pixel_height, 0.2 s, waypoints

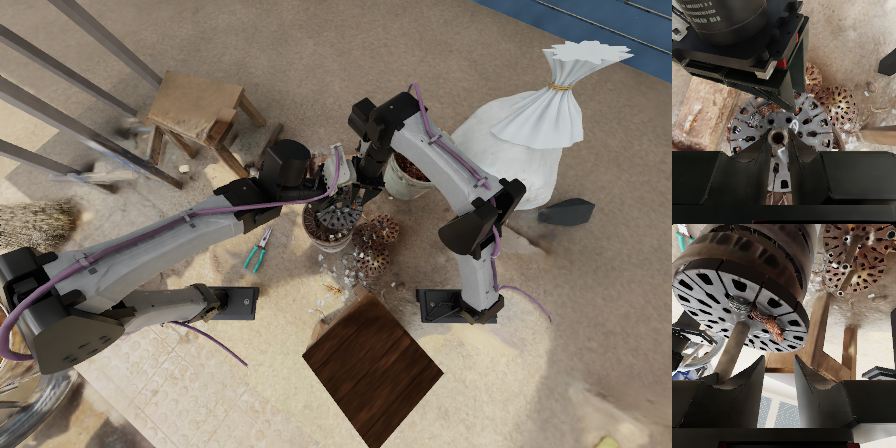R 63 519 199, -26 93 -24, 97 25 -9, 30. L 10 480 195, 81 53 25, 29 0 -96, 15. Camera 884, 0 97 24, 100 0 0

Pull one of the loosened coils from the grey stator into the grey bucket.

R356199373502499503501 L339197399499500500485
